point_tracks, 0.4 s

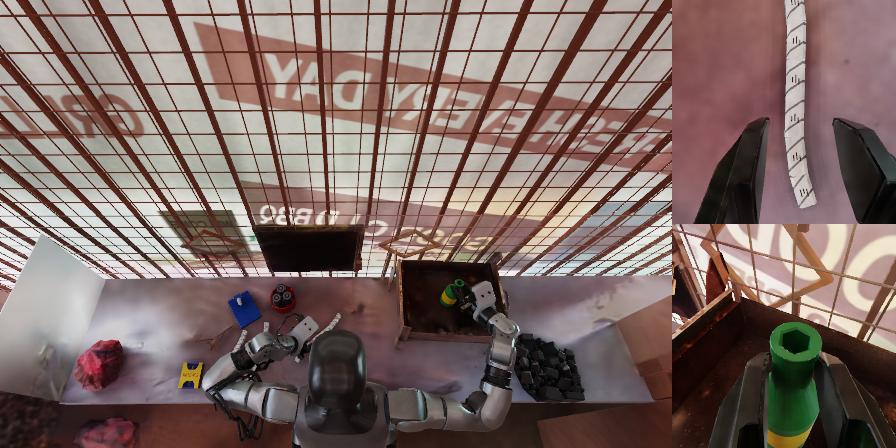R 340 174 998, -43 -53 73, 89 -38 25, 22. L -84 362 1109, 42 18 89, 65 62 -43, 36. Camera 1191, -2 -54 -84
0: (489.6, 317.6, 0.911)
1: (451.6, 289.7, 0.993)
2: (463.9, 283.3, 1.004)
10: (288.1, 345.5, 1.002)
11: (314.5, 347.8, 1.097)
12: (303.3, 334.0, 1.121)

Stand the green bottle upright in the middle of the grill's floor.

0: (487.5, 319.6, 0.924)
1: (453.4, 290.2, 1.009)
2: (459.2, 287.2, 1.014)
10: (287.8, 345.2, 1.003)
11: (314.1, 347.3, 1.098)
12: (303.0, 333.6, 1.122)
